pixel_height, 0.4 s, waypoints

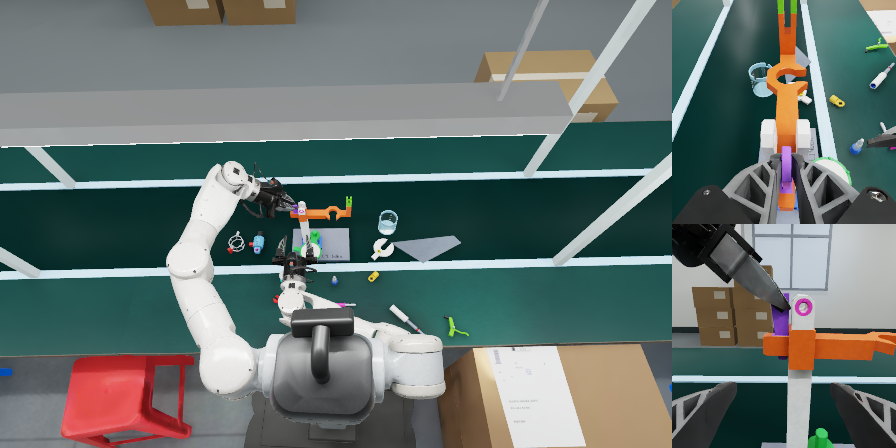R -150 1163 616, -3 7 100, 100 0 3, 69. L -158 1106 711, 73 68 2, 1 1 -100, 6. Camera 1395, -1 86 50, 100 1 0

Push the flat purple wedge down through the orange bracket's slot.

R296239232500500500501 L294209280500500500494
